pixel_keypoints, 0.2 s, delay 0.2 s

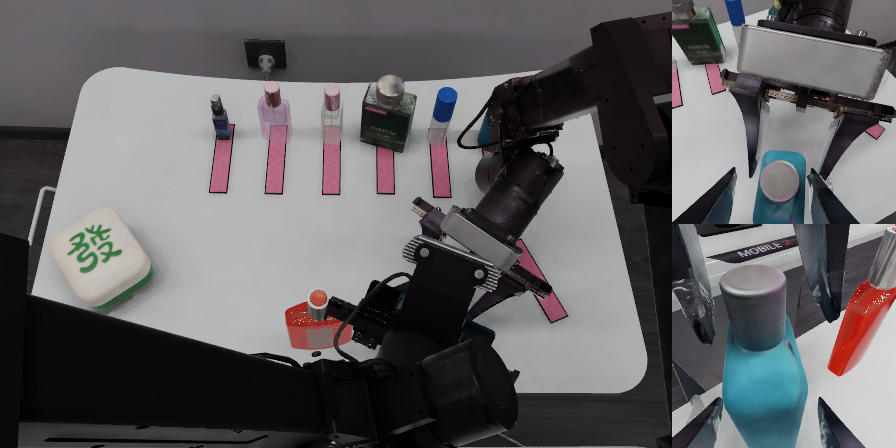R 111 87 663, -59 81 -3, -79 -56 27, 59. L 96 72 596, 32 -42 85, 92 37 -17, 45. Camera 691, 1 -45 -89

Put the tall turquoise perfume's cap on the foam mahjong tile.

R659488501615640507582607492 L573726497615620502587603492
